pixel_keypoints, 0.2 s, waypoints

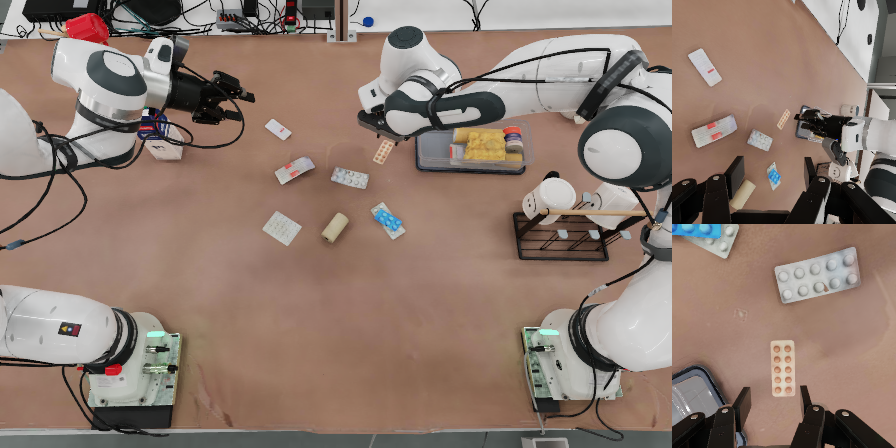R 147 -242 1122, 2 36 93, -89 -43 19, 51. L -207 -263 906, 75 3 66, 60 -45 -66, 62. Camera 1038, -2 -36 -93

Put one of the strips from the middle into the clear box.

R554337514561382513539368513 L357307500416310502402342497
